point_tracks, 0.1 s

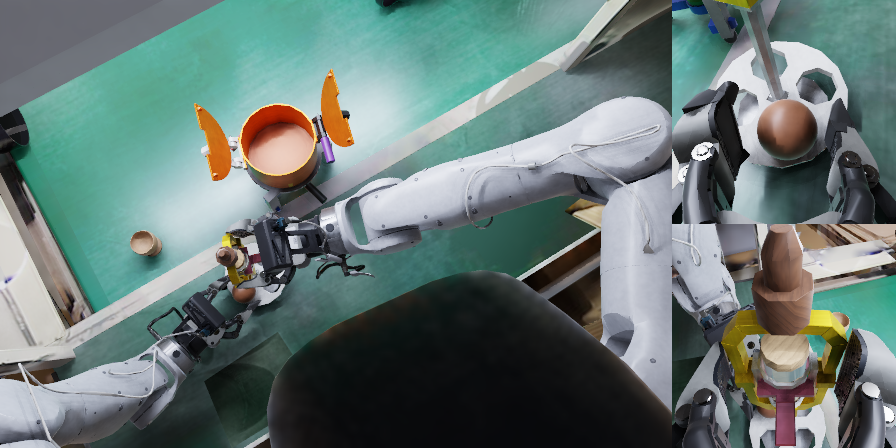R -155 55 798, -95 27 13, -25 -95 19, 79. L -175 126 975, 64 -65 40, 71 70 0, 57. Camera 1037, 0 -19 -98
0: (309.2, 238.8, 0.783)
1: (242.1, 290.9, 0.788)
2: (228.6, 229.2, 0.807)
10: (194.9, 338.3, 0.927)
11: (257.6, 305.5, 0.975)
12: (228.6, 276.8, 0.975)

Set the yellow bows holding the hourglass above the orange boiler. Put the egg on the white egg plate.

0: (309.2, 238.7, 0.783)
1: (240.8, 285.1, 0.790)
2: (229.8, 234.8, 0.805)
10: (194.1, 338.5, 0.927)
11: (257.1, 306.0, 0.975)
12: (227.5, 276.7, 0.975)
